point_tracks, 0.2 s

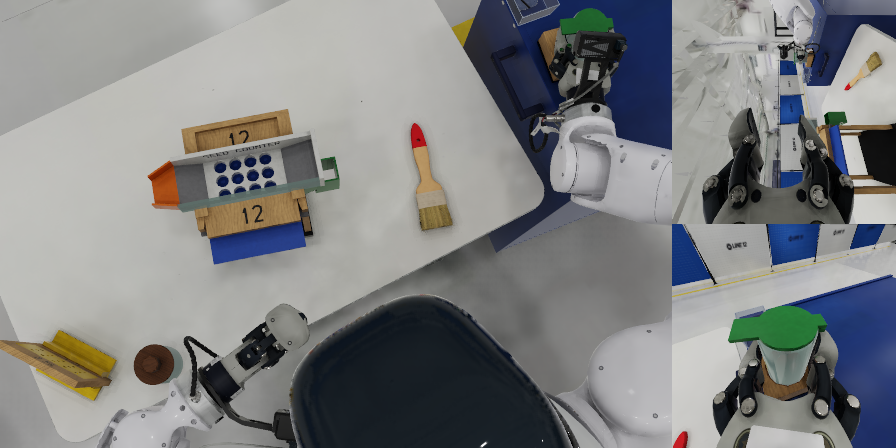R 403 -313 1161, 7 -94 32, 100 7 0, 63. L -49 129 943, 79 -60 13, 0 20 98, 49. Camera 1299, 0 -20 -98
0: (584.9, 98.5, 1.122)
1: (556.1, 32.1, 1.161)
2: (606.6, 35.6, 1.161)
10: (226.6, 377.2, 0.928)
11: (300.5, 322.4, 0.977)
12: (297.9, 318.8, 0.910)

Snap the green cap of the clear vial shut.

0: (584.5, 98.8, 1.123)
1: (549.2, 32.0, 1.162)
2: (612.6, 36.4, 1.162)
10: (226.6, 377.1, 0.928)
11: (300.5, 322.4, 0.977)
12: (297.9, 318.8, 0.909)
